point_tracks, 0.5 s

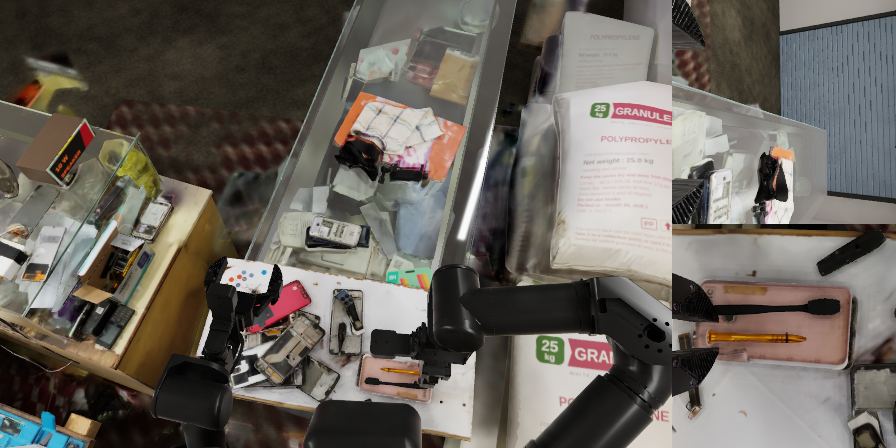R 192 320 1070, 1 49 87, 11 -87 48, 23. L -185 79 1096, 15 -71 69, 99 14 -7, 105. Camera 1134, -2 -48 -87
0: (433.7, 358.3, 0.965)
1: (424.6, 382.4, 1.060)
2: (425.0, 362.3, 1.081)
10: (236.5, 304.0, 1.013)
11: (280.2, 263.9, 1.092)
12: (224.9, 255.4, 1.101)

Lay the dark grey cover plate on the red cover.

0: (402.3, 372.8, 0.944)
1: (398.7, 397.8, 1.037)
2: (394.4, 373.8, 1.061)
10: (209.4, 303.8, 0.964)
11: (257.2, 261.3, 1.041)
12: (199.5, 252.3, 1.050)
